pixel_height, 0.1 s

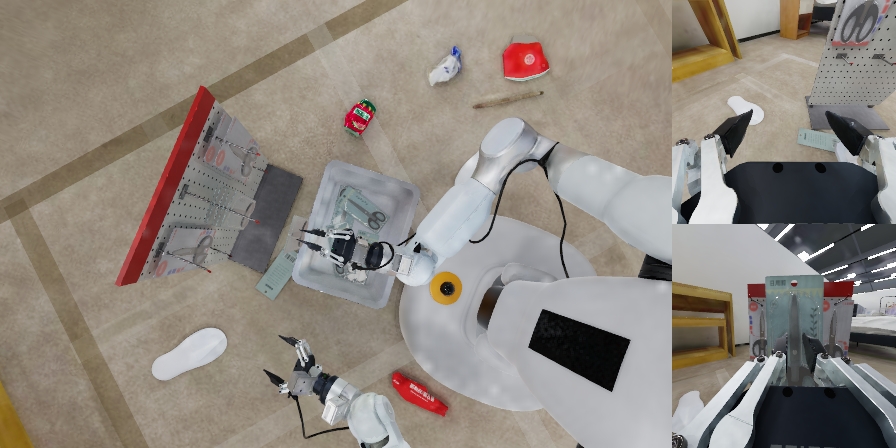R -73 733 3, -92 -29 26, 28 -3 96, 19. L -164 875 -302, -84 43 34, 37 0 93, 95. Camera 1184, 0 100 4, 100 0 0

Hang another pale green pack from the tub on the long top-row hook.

R292234460499506505487 L272353309500500500501
